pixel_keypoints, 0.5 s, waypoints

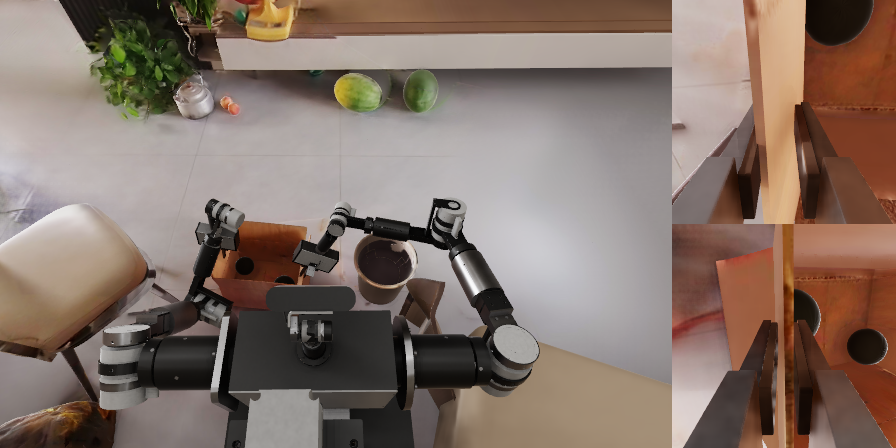R -122 186 1363, -42 59 69, -91 -32 -28, 6. L -444 120 1422, -14 60 79, 98 18 4, 13. Camera 1491, 1 -55 -84

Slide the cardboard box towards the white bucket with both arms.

R509542508496567509492565512 L416500524419527523414525524
